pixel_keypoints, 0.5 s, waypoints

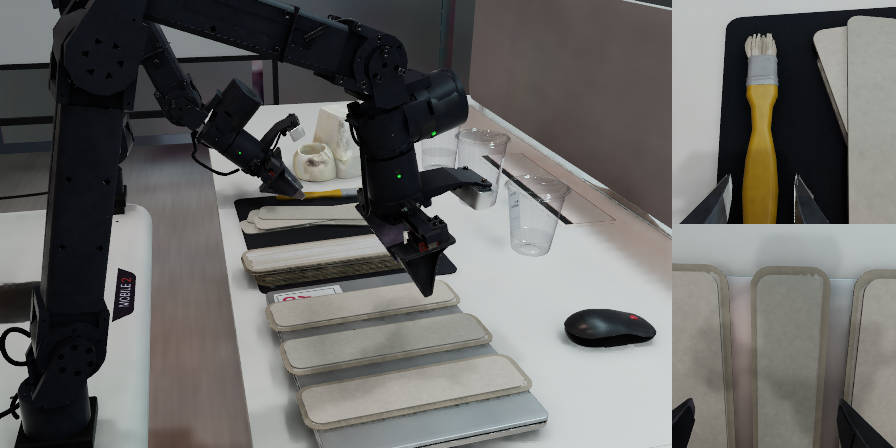R 84 50 804, 23 86 45, 29 38 -88, 80. L -69 -62 1265, 76 54 36, 15 40 -90, 36. Camera 475, 0 -92 -40

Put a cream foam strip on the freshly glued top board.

R553424500 L439350462481442463479424469
